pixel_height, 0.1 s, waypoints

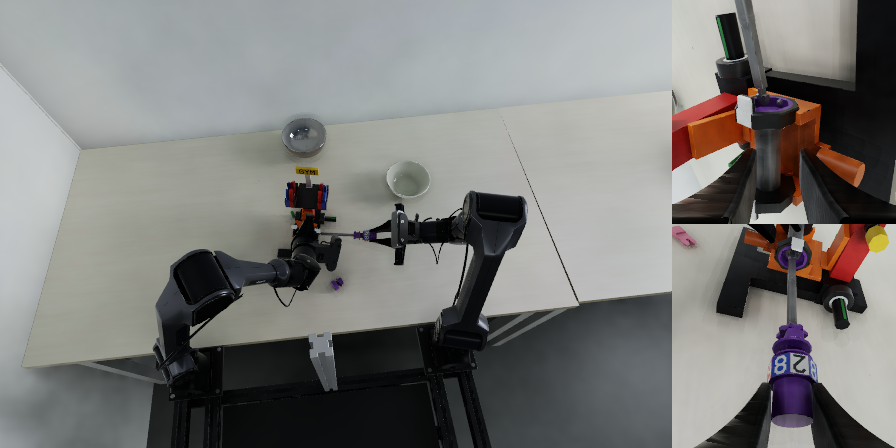R 94 940 467, -85 50 18, 5 -26 96, 22. L -99 931 462, -8 70 71, -23 68 -69, 25. Camera 998, -1 88 47, 100 1 0

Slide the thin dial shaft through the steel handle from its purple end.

R375236059499500500478 L305233065501498498501
